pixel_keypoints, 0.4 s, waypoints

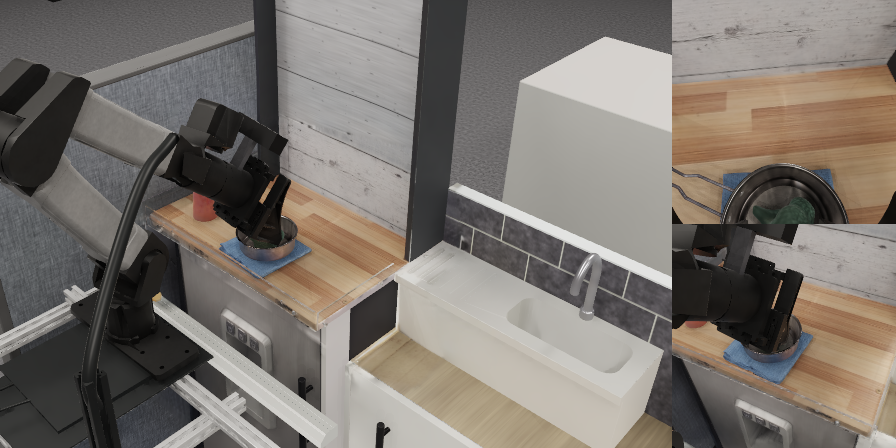R -111 12 1229, 57 26 78, 66 43 -62, 54. Camera 730, 1 -83 -55

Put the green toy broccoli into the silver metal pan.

R374417473412427480451465471
